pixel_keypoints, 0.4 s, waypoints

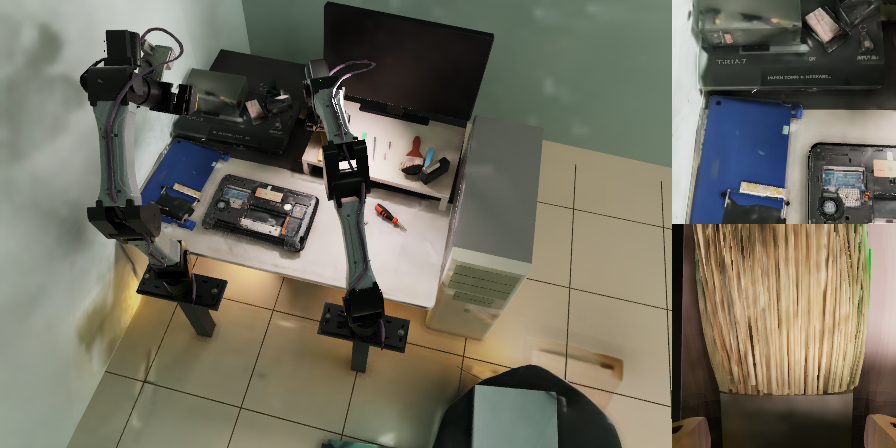R -19 -261 1537, 7 20 98, 98 19 -11, 57. L -364 -274 1217, 16 -12 98, 97 19 -13, 94. Camera 1284, 0 -51 -86

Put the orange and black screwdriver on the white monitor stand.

R492331475480355477512361477 L305302500
